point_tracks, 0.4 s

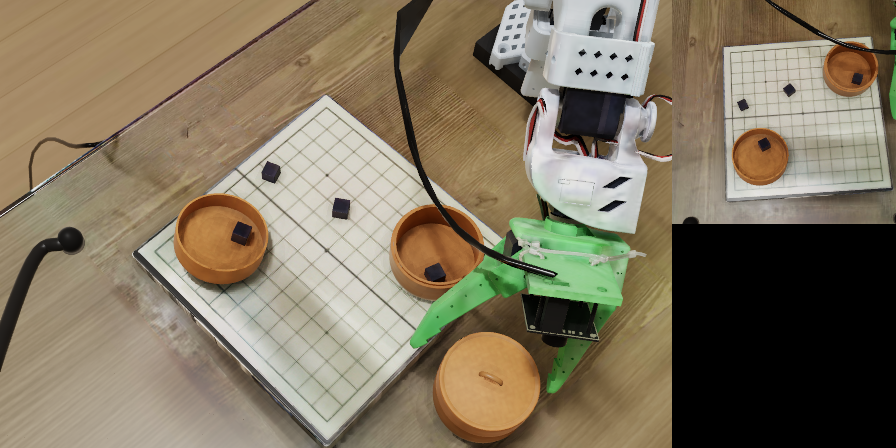R 115 86 532, -12 97 23, 99 13 -6, 72. Camera 567, 0 -45 -89
0: (561.7, 171.5, 0.505)
1: (450.9, 356.1, 0.535)
2: (603.6, 378.0, 0.530)

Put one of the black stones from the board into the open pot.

0: (535.4, 120.9, 0.479)
1: (416.6, 301.9, 0.524)
2: (551.1, 327.3, 0.524)
